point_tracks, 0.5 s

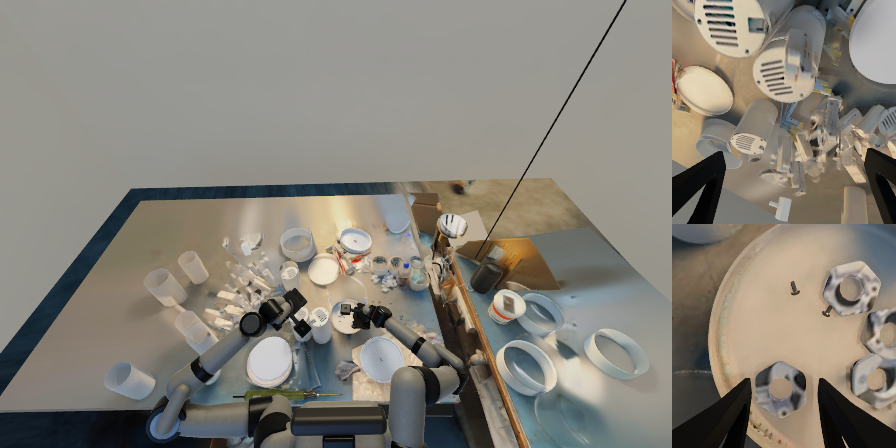R 84 446 1235, -40 59 70, 12 -72 68, 41. L -167 310 976, 1 39 92, -71 65 -27, 89. Camera 1234, -2 -69 -72
0: (367.4, 312.8, 1.151)
1: (354.1, 329.2, 1.214)
2: (355.1, 316.1, 1.256)
10: (283.1, 306.8, 0.866)
11: (277.5, 322.1, 0.961)
12: (300.8, 299.7, 0.991)

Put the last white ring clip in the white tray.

0: (379.2, 304.0, 1.153)
1: (362.4, 311.3, 1.242)
2: (369.8, 300.7, 1.273)
